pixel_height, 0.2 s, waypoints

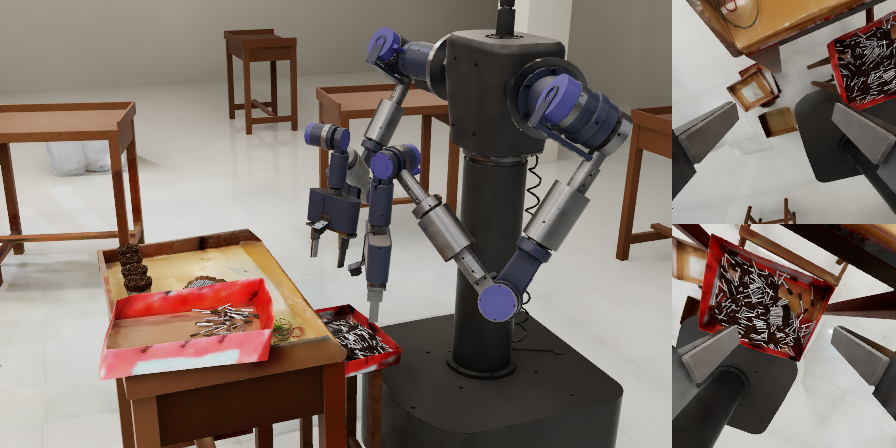R -22 786 1900, -12 99 -12, -70 0 71, 90. L 77 738 1519, -6 100 0, 0 0 100, 89. Camera 808, 0 34 94, 100 0 0

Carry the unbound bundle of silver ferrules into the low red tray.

done
